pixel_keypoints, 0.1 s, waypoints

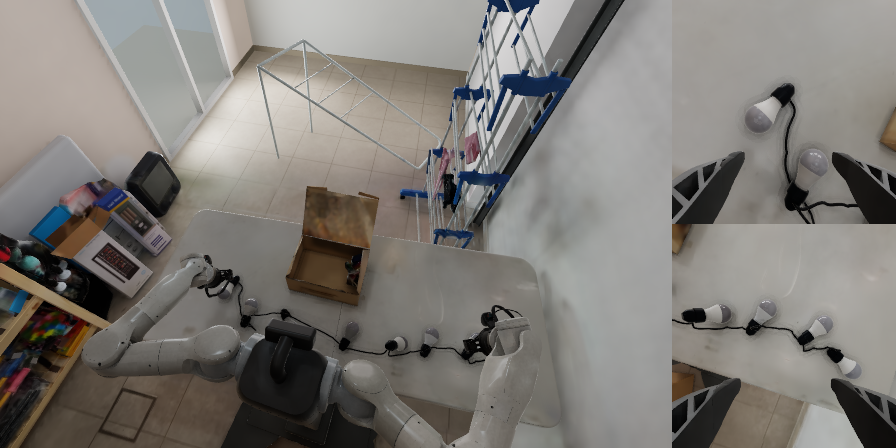R 450 382 1006, 3 38 93, 99 -15 3, 78. L -467 236 1302, 4 31 95, 96 -29 6, 77. Camera 1412, 0 -58 -82

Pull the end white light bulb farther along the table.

R657679501624685499658677500 L374579499398581499372591500
